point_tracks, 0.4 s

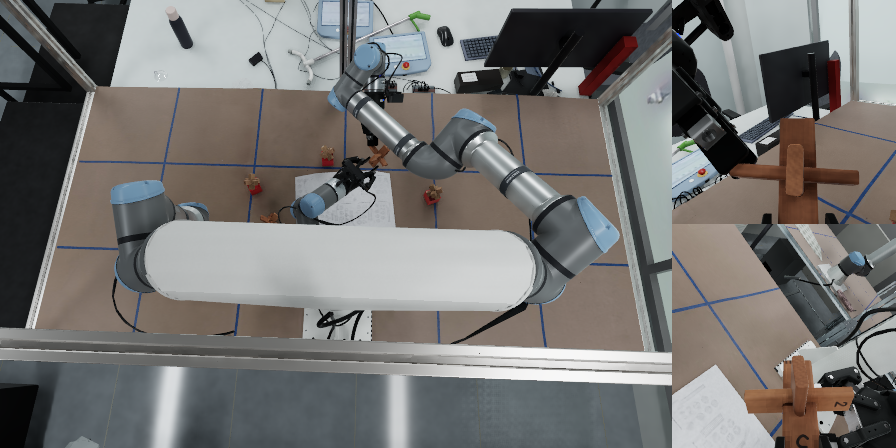R 131 -290 1442, 0 96 28, -59 22 -78, 27. L 128 -216 1461, 68 -52 52, 65 75 -10, 41. Camera 1635, -1 -30 -95
0: (373.9, 107.7, 1.409)
1: (376.2, 142.2, 1.460)
2: (369.4, 143.1, 1.424)
10: (349.4, 179.6, 1.399)
11: (376.9, 170.4, 1.458)
12: (365.8, 158.0, 1.464)

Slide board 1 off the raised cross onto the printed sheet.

0: (373.8, 107.7, 1.409)
1: (374.3, 142.5, 1.450)
2: (371.4, 142.9, 1.435)
10: (350.0, 179.3, 1.400)
11: (377.2, 169.7, 1.459)
12: (366.8, 158.0, 1.465)
